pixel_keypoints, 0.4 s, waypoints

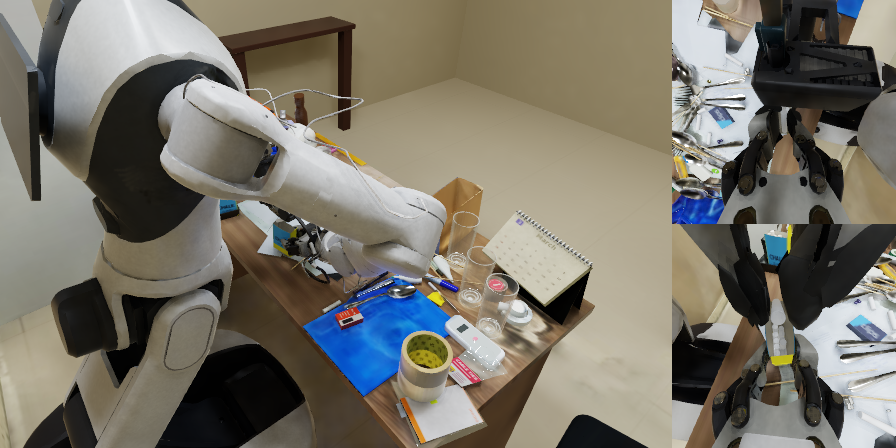R -122 40 1137, -68 -9 73, 68 -45 58, 28. L -122 -22 1090, 40 87 30, -60 49 -63, 7. Camera 784, 0 -79 -61

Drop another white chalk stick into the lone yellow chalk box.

R483532500447529502458518498 L429420500445492495456480504
